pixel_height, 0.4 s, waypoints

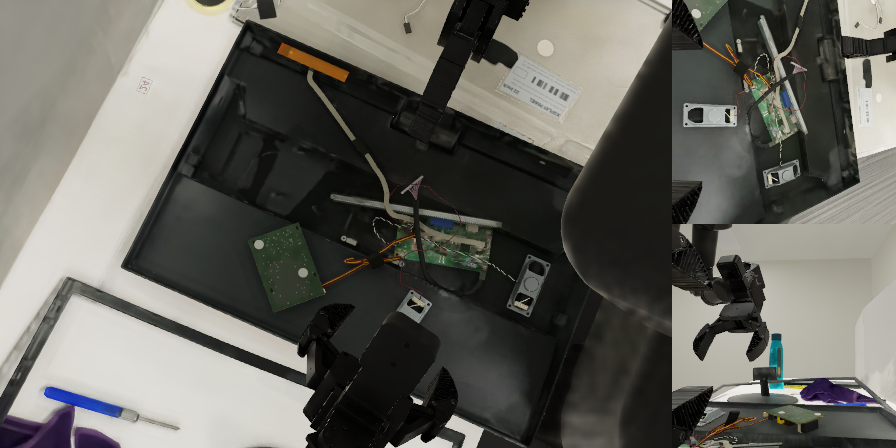R 94 836 264, -42 -11 -90, -6 99 -9, 83. L 62 859 35, 33 81 48, 83 0 -56, 105. Camera 980, 0 98 18, 100 0 0

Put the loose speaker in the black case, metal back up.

done
